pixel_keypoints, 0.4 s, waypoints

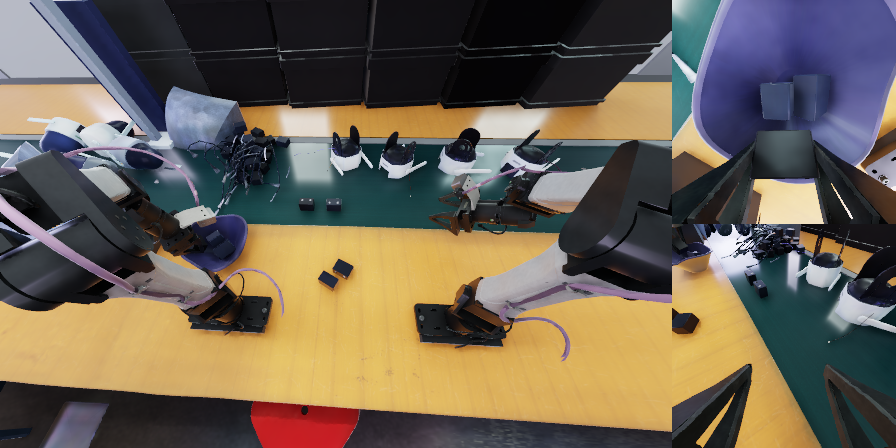R 292 -43 591, -70 -12 71, 56 -70 44, 72. L -397 54 589, 12 47 87, 67 61 -42, 52. Camera 594, -3 -55 -84

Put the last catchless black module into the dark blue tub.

R654482500595496496608461503 L324498501367544495356514505
